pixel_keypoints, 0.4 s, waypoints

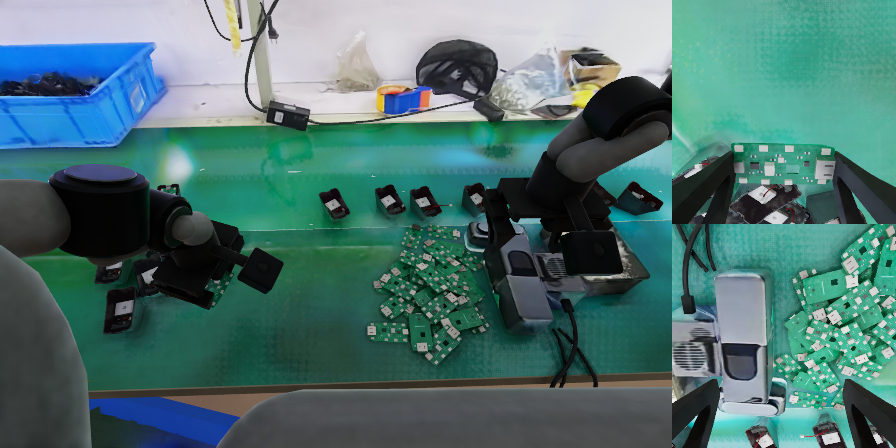R 254 28 449, 4 69 72, -100 1 5, 78. L -179 91 490, -4 62 78, -30 74 -61, 59. Base. Camera 505, -1 -69 -72

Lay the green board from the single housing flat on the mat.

R726426500721531500652531500 L437512603444614579449562567 B500500500
